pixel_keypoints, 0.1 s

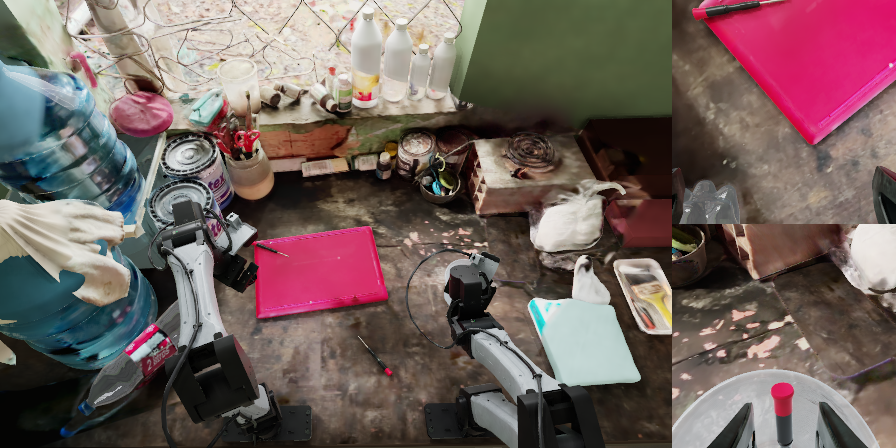R 347 120 940, 45 -40 80, 87 38 -30, 31. L -234 103 878, 16 28 94, 85 44 -28, 98. Camera 984, -3 -57 -82

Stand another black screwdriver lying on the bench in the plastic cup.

R627609500625563501647578500 L377554549417596532388549545
